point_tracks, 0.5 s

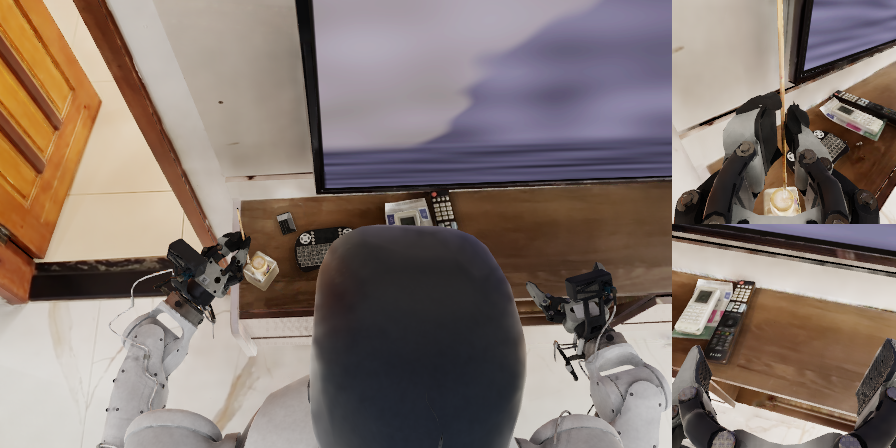R 411 89 1104, -23 -75 62, 97 -25 6, 120. L -171 30 1114, 62 -76 19, 78 56 -30, 3. Camera 1248, -2 -41 -91
0: (591.8, 328.6, 1.029)
1: (523.4, 282.3, 1.099)
2: (595.4, 263.0, 1.108)
10: (201.3, 290.5, 1.091)
11: (248.6, 243.4, 1.111)
12: (239.6, 236.4, 1.117)

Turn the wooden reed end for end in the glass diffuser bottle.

10: (203.5, 296.7, 1.120)
11: (246.9, 248.5, 1.128)
12: (239.1, 242.4, 1.133)
